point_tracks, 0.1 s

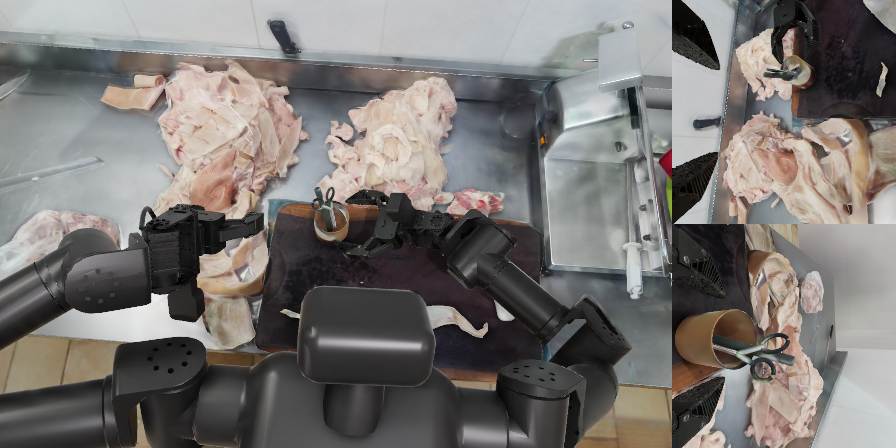R -7 -6 1233, -88 -9 46, 28 -90 35, 95. L -184 -29 997, 22 -29 93, -97 -11 20, 95. Camera 1250, 1 -36 -93
0: (382.7, 226.3, 1.178)
1: (325.6, 244.5, 1.213)
2: (340.0, 198.4, 1.253)
10: (203.8, 227.4, 0.885)
11: (204.0, 204.6, 1.008)
12: (263.8, 211.2, 0.985)

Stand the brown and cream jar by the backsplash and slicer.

0: (377.1, 225.1, 1.184)
1: (320.8, 242.8, 1.220)
2: (334.7, 198.1, 1.258)
10: (203.9, 227.4, 0.885)
11: (204.1, 204.7, 1.008)
12: (263.7, 211.1, 0.985)
